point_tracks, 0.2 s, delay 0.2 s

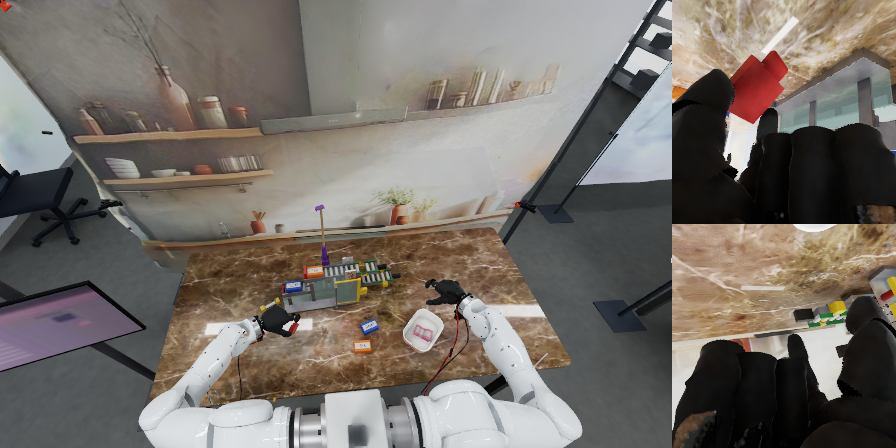R 377 284 1193, -80 32 51, -12 75 -65, 51, tips -7 -107 213, 5 -178 200, -24 -127 100, -12 -129 91, 9 -120 82. L -176 409 1194, 60 63 49, 40 -77 50, 37, tips -29 117 205, -17 161 197, -28 125 101, -16 122 93, 2 118 86. Camera 1237, -2 -66 -75
0: (460.9, 289.0, 1.131)
1: (429.7, 287.4, 1.216)
2: (431.3, 303.6, 1.169)
3: (-0.007, -0.107, 0.213)
4: (0.005, -0.178, 0.200)
5: (-0.024, -0.127, 0.100)
6: (-0.012, -0.129, 0.091)
7: (0.009, -0.120, 0.082)
10: (270.7, 311.9, 1.135)
11: (295.3, 320.1, 1.208)
12: (288.5, 333.4, 1.180)
13: (-0.029, 0.117, 0.205)
14: (-0.017, 0.161, 0.197)
15: (-0.028, 0.125, 0.101)
16: (-0.016, 0.122, 0.093)
17: (0.002, 0.118, 0.086)

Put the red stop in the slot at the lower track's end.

0: (460.9, 289.0, 1.131)
1: (429.7, 287.1, 1.217)
2: (431.3, 303.9, 1.168)
10: (256.8, 310.8, 1.173)
11: (285.9, 315.0, 1.222)
12: (285.1, 319.8, 1.210)
